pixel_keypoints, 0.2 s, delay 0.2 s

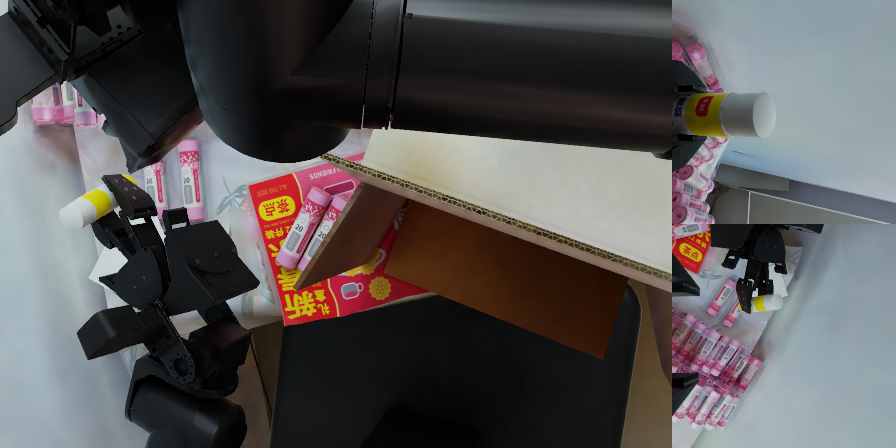R -185 -105 511, -43 11 90, -59 -78 -19, 57. L -258 -32 767, -59 -79 17, 68 -60 -42, 29. Camera 867, -31 5 -95

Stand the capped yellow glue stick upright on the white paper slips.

R284182456296347466222211463 L331651568282536601270564586
